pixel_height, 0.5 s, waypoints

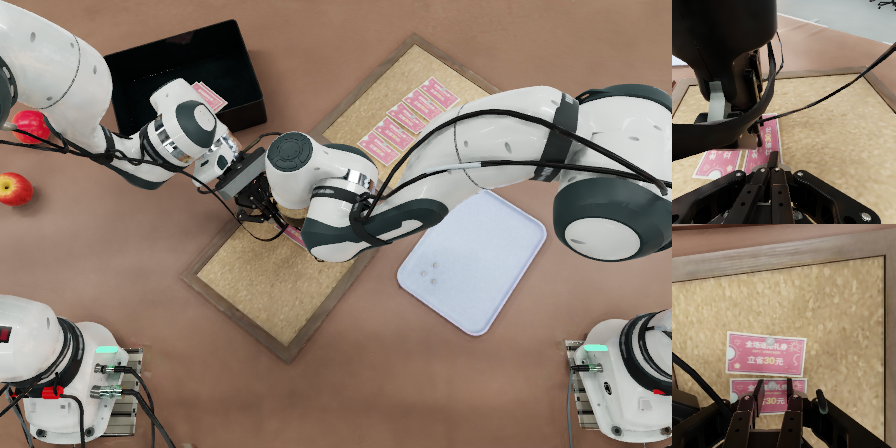R -83 1019 355, -1 100 0, 74 1 -67, 29. L -136 1017 367, 55 64 -54, -70 1 -71, 0. Camera 1038, -1 94 34, 100 1 0

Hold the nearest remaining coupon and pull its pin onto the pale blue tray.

R304229017500501499471 L280224018499500501500
